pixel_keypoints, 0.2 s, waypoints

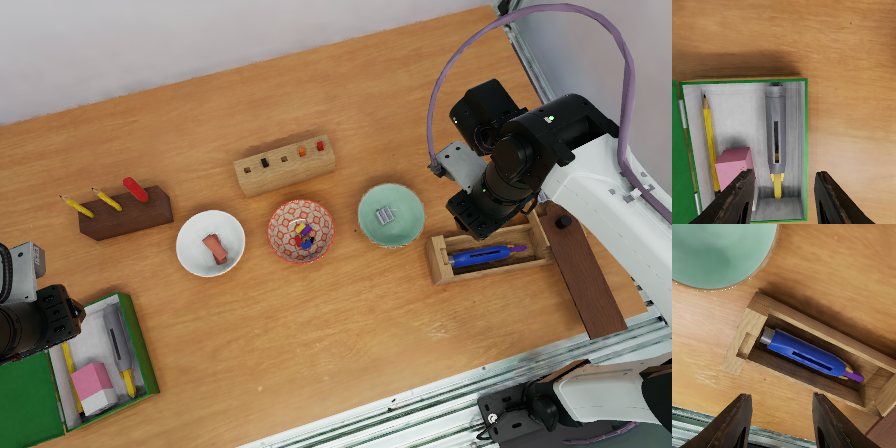R 202 -5 638, 0 32 95, 80 -58 19, 34. L -368 127 586, -5 9 99, 92 -38 9, 34. Camera 759, 0 -31 -95

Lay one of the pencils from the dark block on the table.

R664447500621511499649478501 L161652421235570426197590428
